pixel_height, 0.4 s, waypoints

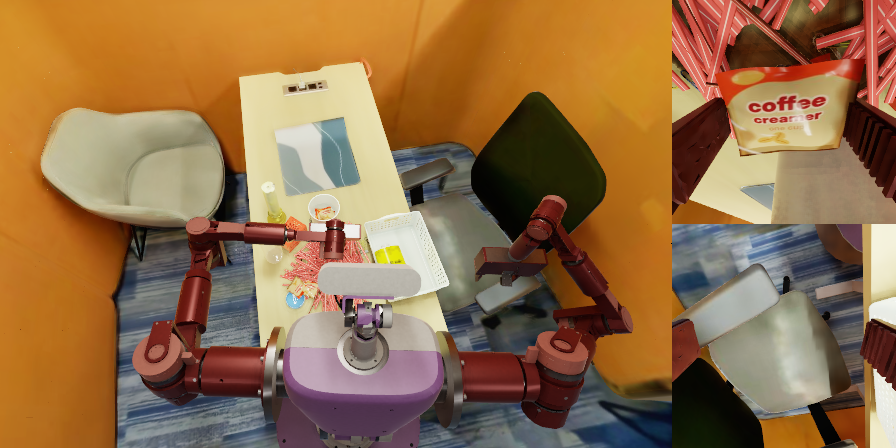R 470 1059 389, 2 100 -2, -100 3 5, 92. L -5 1171 584, -1 93 36, -100 -2 3, 63. Camera 1225, 0 88 47, 100 0 0

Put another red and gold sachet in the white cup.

R494278165500500500500 L335218170487500500488
